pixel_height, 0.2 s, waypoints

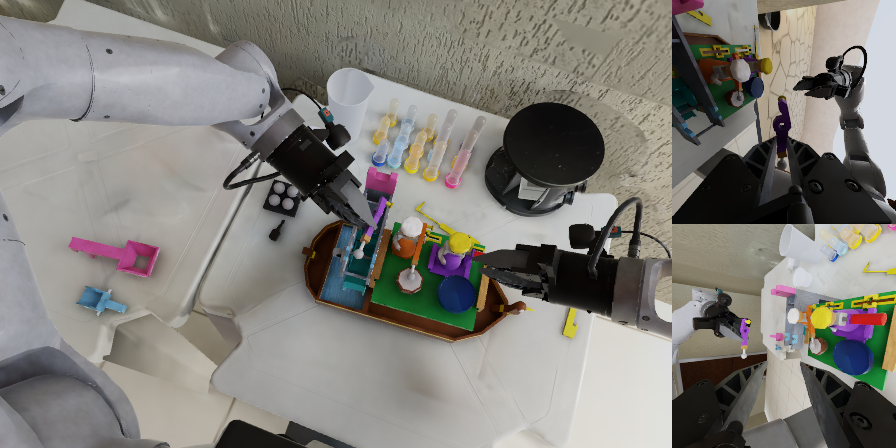R 198 592 191, -82 48 32, 47 87 -10, 37. L 40 569 236, 69 42 -59, 40 -90 -17, 10. Camera 897, 0 92 39, 100 0 0

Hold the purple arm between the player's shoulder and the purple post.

R483264309500501508499 L381225347497500493490
